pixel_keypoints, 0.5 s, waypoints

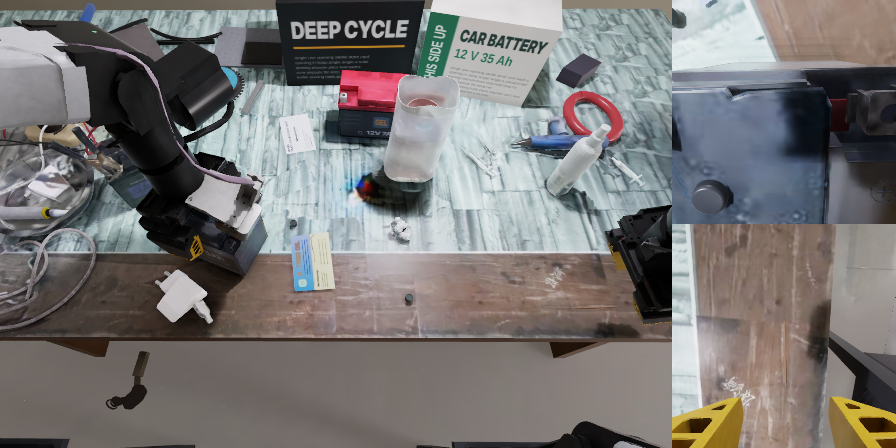R 345 68 436, 26 47 85, 4 87 -49, 43. L -171 0 521, 13 56 82, -38 79 -48, 71. Camera 511, -1 -49 -87

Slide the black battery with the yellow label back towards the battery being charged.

R852520500786549503812632498 L334406502363531509393463497
